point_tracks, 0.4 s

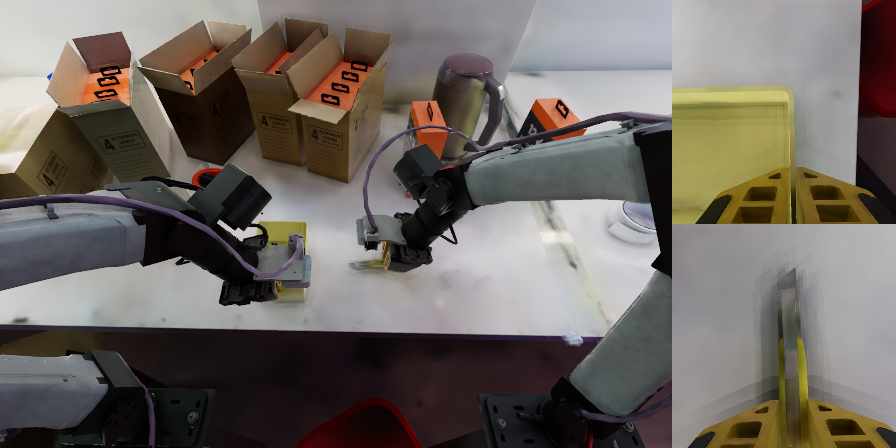R 102 69 612, -40 56 72, -6 -80 59, 13. L -102 106 528, 39 50 77, 0 84 -54, 2. Camera 546, -2 -62 -78
0: (425.9, 225.0, 0.525)
1: (390.0, 267.5, 0.602)
2: (387.3, 252.5, 0.622)
10: (228.0, 257.9, 0.435)
11: (274.4, 293.9, 0.522)
12: (275.8, 281.5, 0.534)

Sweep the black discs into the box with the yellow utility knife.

0: (426.5, 227.5, 0.529)
1: (391.8, 277.3, 0.594)
2: (386.6, 250.6, 0.631)
10: (229.8, 264.2, 0.434)
11: (276.1, 320.6, 0.496)
12: (282.3, 277.2, 0.542)
